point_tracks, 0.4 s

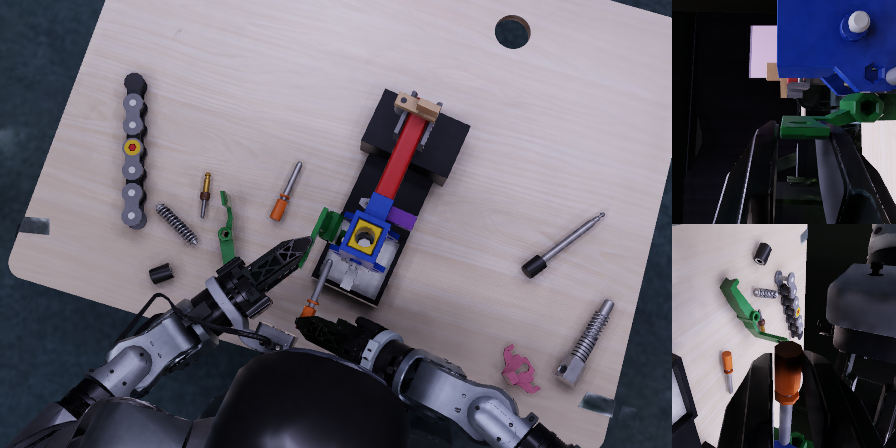R -30 110 917, -77 -29 57, -47 -35 -81, 13. L -34 23 892, 80 -59 9, 0 15 99, 18. Camera 1082, 0 -17 -99
0: (397.7, 367.1, 0.849)
1: (316.3, 328.2, 0.930)
2: (301.3, 320.5, 0.903)
10: (212.1, 312.4, 0.881)
11: (304.6, 247.3, 0.911)
12: (303.3, 242.9, 0.873)

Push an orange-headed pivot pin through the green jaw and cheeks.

0: (397.8, 367.1, 0.849)
1: (313.5, 326.7, 0.925)
2: (304.5, 322.1, 0.909)
10: (213.6, 314.2, 0.881)
11: (304.8, 246.5, 0.901)
12: (303.8, 244.1, 0.881)
